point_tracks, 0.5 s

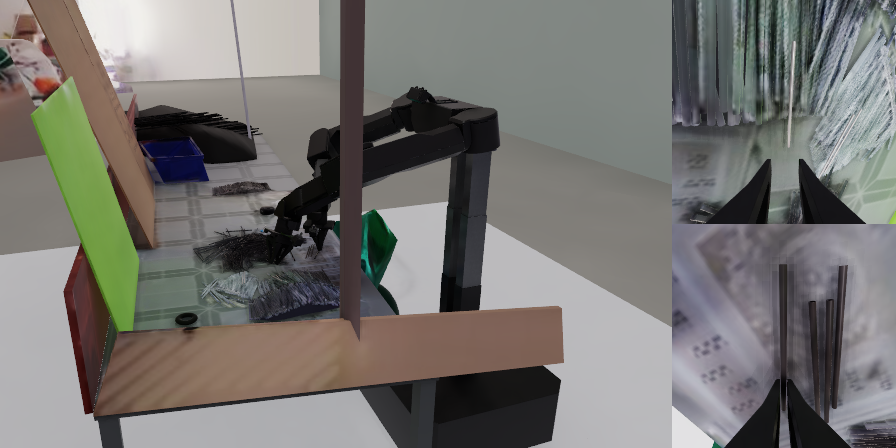R -56 81 2061, 1 94 33, -98 -5 18, 5. L -193 115 1855, -30 95 5, -76 -20 -61, 21. Camera 795, 0 -94 -34
0: (319.1, 214.5, 2.021)
1: (323.4, 247.3, 2.058)
2: (316.4, 246.9, 2.063)
10: (285.6, 224.0, 1.848)
11: (269.1, 259.4, 1.842)
12: (279.8, 261.6, 1.867)

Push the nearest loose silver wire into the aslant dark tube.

0: (317.8, 214.6, 2.025)
1: (321.3, 247.3, 2.064)
2: (315.7, 246.9, 2.068)
10: (283.6, 228.4, 1.846)
11: (267.7, 264.1, 1.839)
12: (277.3, 266.1, 1.860)
